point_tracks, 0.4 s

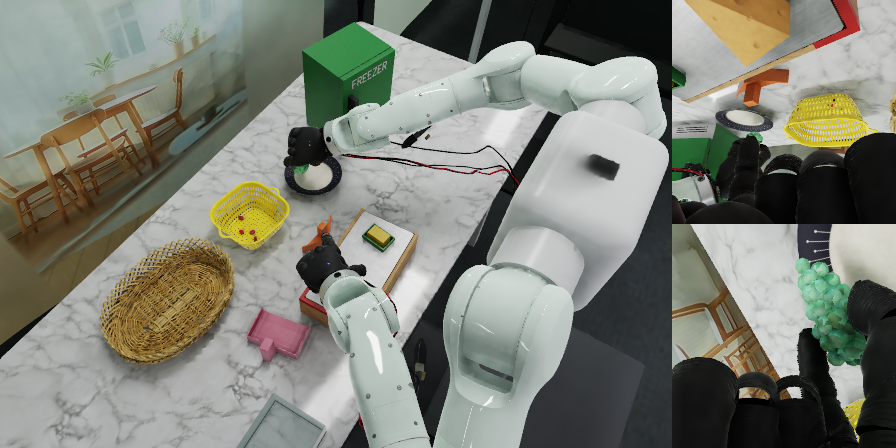R -86 -164 1343, -9 37 93, 99 14 4, 32, tips 1 -119 200, 0 -164 191, -9 -130 105, 7 -131 92, 23 -123 99. L 5 89 1072, 33 17 93, -78 -51 37, 75, tips -54 98 207, -52 194 192, -21 130 100, -12 126 86, 11 123 92. Camera 1079, 0 -57 -82
0: (303.5, 134.5, 1.231)
1: (291.9, 157.8, 1.342)
2: (312.2, 160.9, 1.343)
3: (0.001, -0.119, 0.200)
4: (0.000, -0.164, 0.191)
5: (-0.009, -0.130, 0.105)
6: (0.007, -0.131, 0.092)
7: (0.023, -0.123, 0.099)
10: (316.9, 262.2, 0.960)
11: (320.6, 255.7, 1.089)
12: (357.0, 281.1, 1.054)
13: (-0.054, 0.098, 0.207)
14: (-0.052, 0.194, 0.192)
15: (-0.021, 0.130, 0.100)
16: (-0.012, 0.126, 0.086)
17: (0.011, 0.123, 0.092)

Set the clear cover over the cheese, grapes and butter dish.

0: (301.8, 122.9, 1.202)
1: (293.0, 148.0, 1.313)
2: (306.8, 150.2, 1.314)
3: (0.001, -0.120, 0.200)
10: (301.1, 285.0, 0.932)
11: (307.5, 276.0, 1.059)
12: (342.3, 299.9, 1.028)
13: (-0.051, 0.099, 0.207)
14: (-0.050, 0.191, 0.192)
